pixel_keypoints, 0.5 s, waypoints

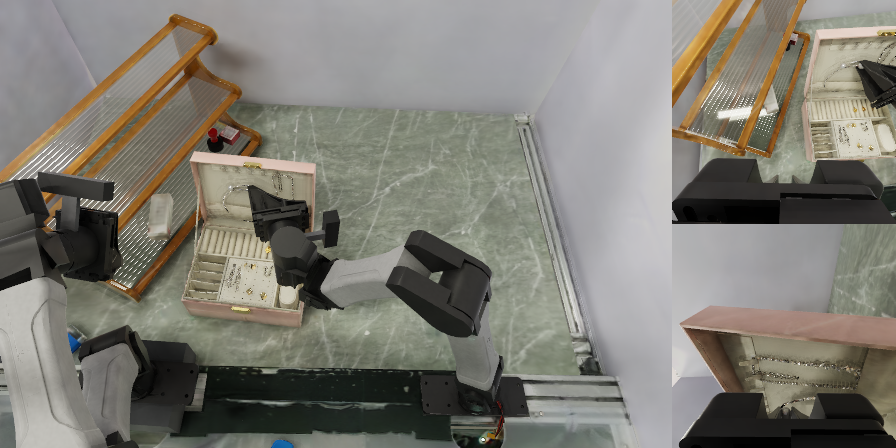R -161 -59 891, -23 -84 50, -6 52 85, 12. L -356 62 743, 8 -13 99, 99 16 -5, 16. Camera 922, 4 -52 -85

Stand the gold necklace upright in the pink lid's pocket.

R429527493421445509420458501 L230586500290561500267555500
